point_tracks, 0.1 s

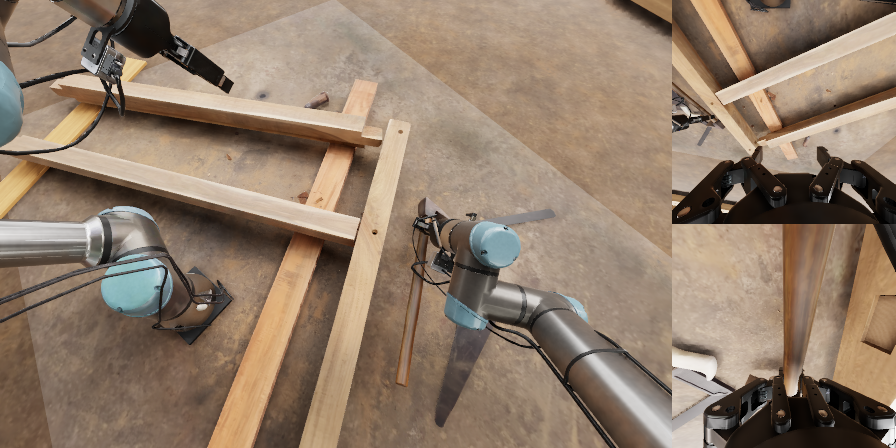R 254 15 759, -6 -7 100, -90 -42 -9, 24. L -224 -267 488, 32 4 95, -79 -55 29, 88. Camera 761, 0 -43 -90
0: (445.0, 234.0, 0.640)
1: (431.9, 232.6, 0.761)
2: (418.5, 226.2, 0.758)
10: (148.8, 30.6, 0.375)
11: (195.0, 66.9, 0.504)
12: (233.3, 89.8, 0.473)

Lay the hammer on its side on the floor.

0: (436.5, 238.7, 0.650)
1: (427.0, 232.0, 0.768)
2: (420.4, 229.7, 0.769)
